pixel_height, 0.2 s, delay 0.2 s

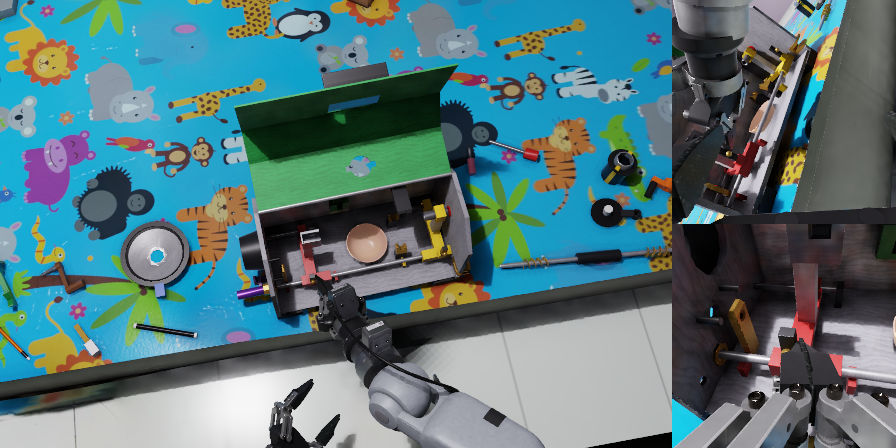R -34 1296 386, -43 48 76, 90 13 42, 0. L -16 1300 175, 61 11 78, 43 78 -45, 99. Camera 1605, 0 93 36, 100 0 0

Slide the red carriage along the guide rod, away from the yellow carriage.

R311279310500500500500 L327397306500500500501
